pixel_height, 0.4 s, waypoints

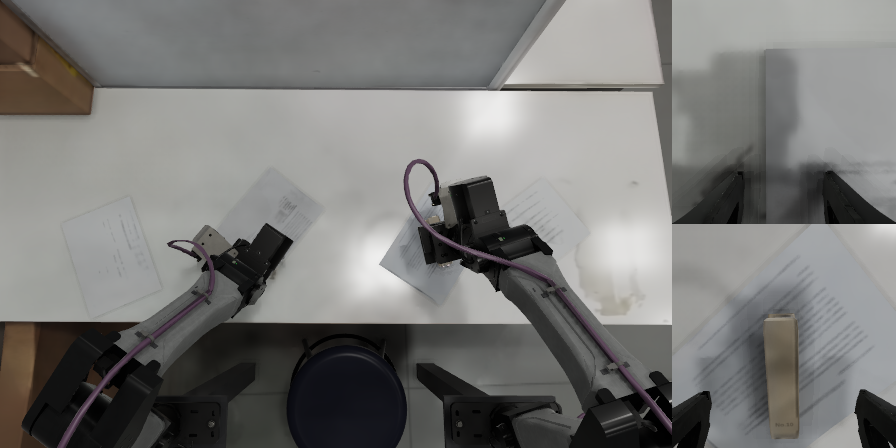R 204 788 138, -8 96 27, 97 1 25, 75. L -208 855 92, -35 89 29, 62 -1 78, 40. Camera 871, 0 98 19, 100 0 0

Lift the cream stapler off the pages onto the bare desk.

R445235080499500500499 L231264015499500503501
